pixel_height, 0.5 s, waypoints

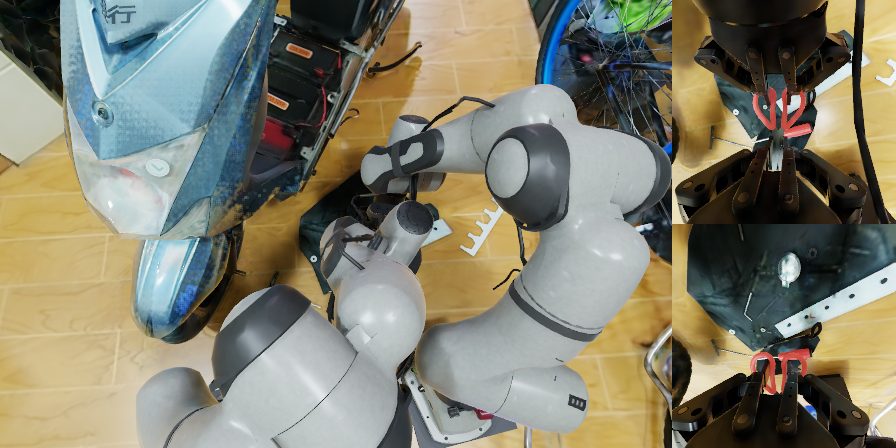R 116 1052 309, -15 85 -51, 99 8 -15, 30. L 107 1023 236, -9 100 1, 98 9 -16, 19. Camera 1212, 0 95 31, 100 0 0

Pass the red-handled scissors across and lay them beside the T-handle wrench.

R378237160500500500515 L377260188500500500482
